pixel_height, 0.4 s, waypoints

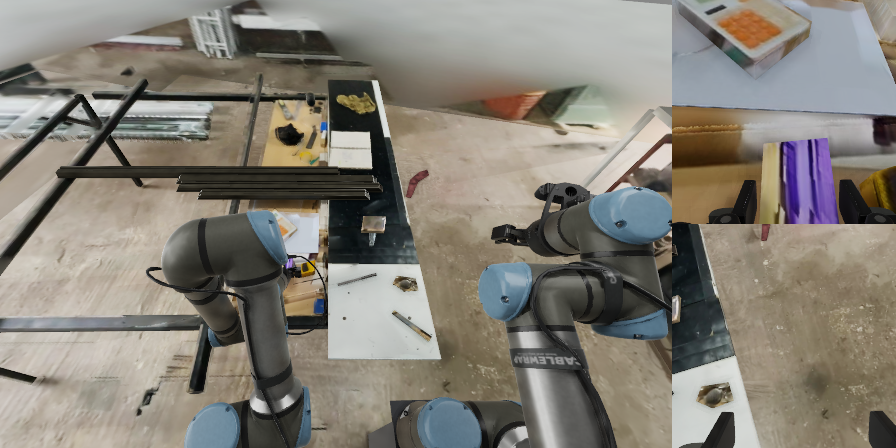R 433 549 384, 15 87 46, 96 -1 -30, 88. L -167 999 573, 6 70 71, 99 -10 2, 57. Camera 1027, 2 78 62, 100 -2 0

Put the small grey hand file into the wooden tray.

R518245479500501500500 L286259099500500500499
